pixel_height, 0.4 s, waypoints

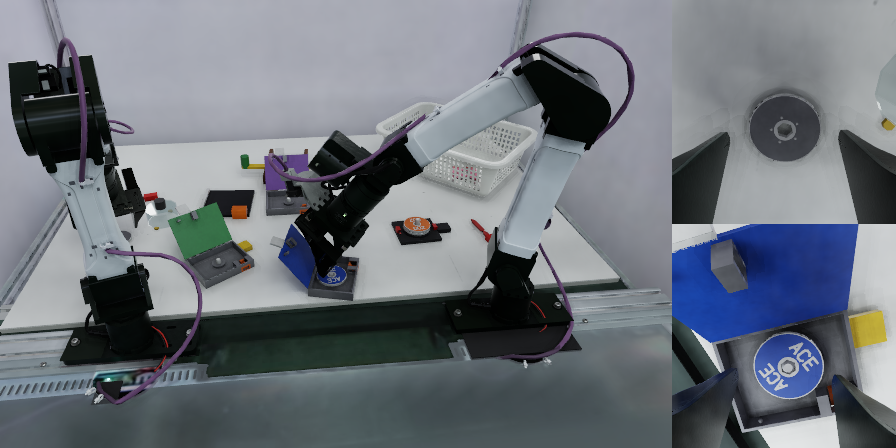R -10 555 707, -52 82 24, 43 1 90, 68. L -457 572 834, -29 81 51, 87 0 50, 81. Camera 607, 0 56 83, 100 0 0

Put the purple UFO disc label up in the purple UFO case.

R329258051500500500501 L116234014500501500501
